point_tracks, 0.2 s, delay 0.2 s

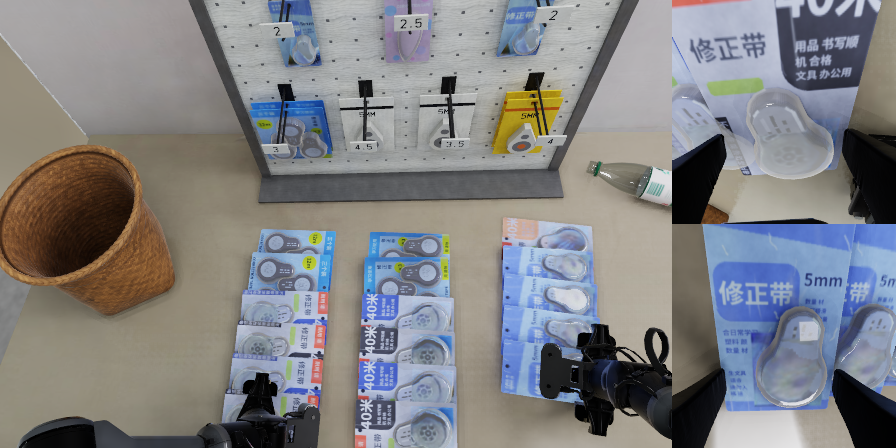R 413 253 844, 15 24 96, 14 -97 22, 84. L -138 337 862, -19 24 95, -10 96 -26, 90. Camera 927, -11 -48 -87
0: (609.7, 380.0, 0.729)
1: (582.2, 408.3, 0.833)
2: (584.4, 344.2, 0.855)
10: (257.9, 431.7, 0.748)
11: (250.5, 456.1, 0.848)
12: (259.4, 387.6, 0.877)

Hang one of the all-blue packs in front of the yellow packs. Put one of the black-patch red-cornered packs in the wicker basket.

0: (609.8, 380.8, 0.728)
1: (582.4, 409.3, 0.831)
2: (584.1, 345.7, 0.854)
10: (259.0, 431.4, 0.748)
11: (252.4, 456.1, 0.848)
12: (260.2, 388.3, 0.877)
